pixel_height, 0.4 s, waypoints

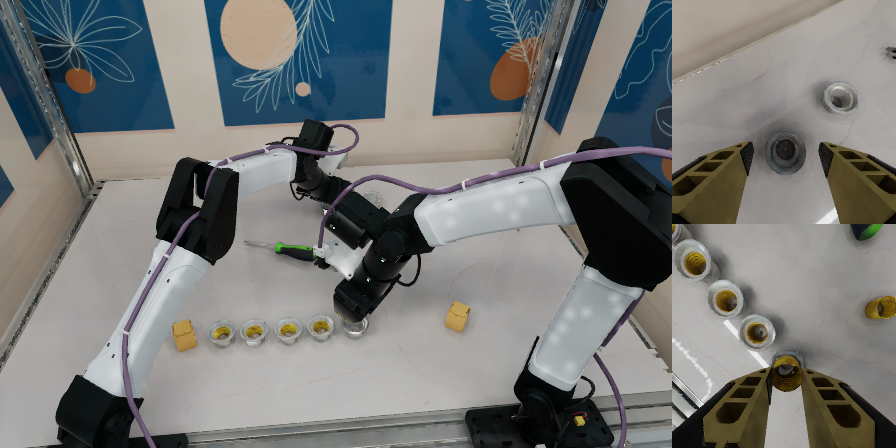R 27 608 512, -29 93 21, 59 0 81, 26. L -14 623 857, 30 75 59, 89 -1 -45, 68. Camera 676, 0 64 77, 100 0 0

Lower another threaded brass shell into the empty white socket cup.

R354313055497500496496 L331200040499500502501
